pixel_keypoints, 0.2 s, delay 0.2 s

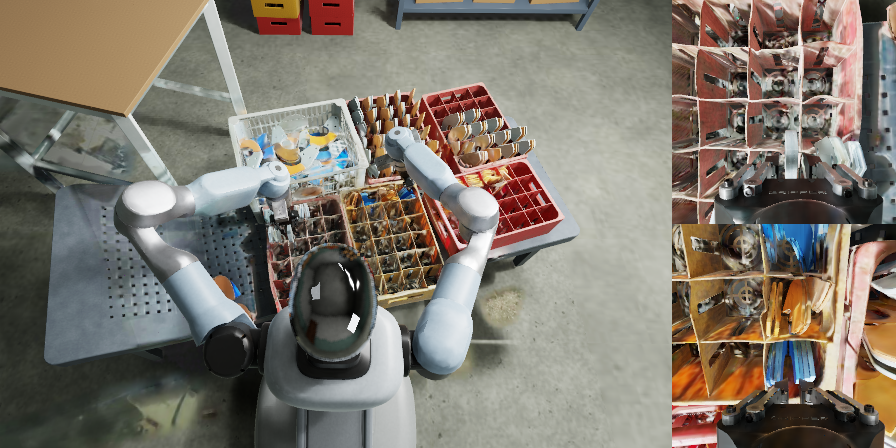R 271 -130 1469, 26 39 88, -19 -88 44, 12. L -157 33 1339, 6 53 85, -98 20 -5, 27. Camera 1373, -1 -46 -89

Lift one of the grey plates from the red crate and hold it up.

R568423500573451502571444498 L447485500451515501457514499
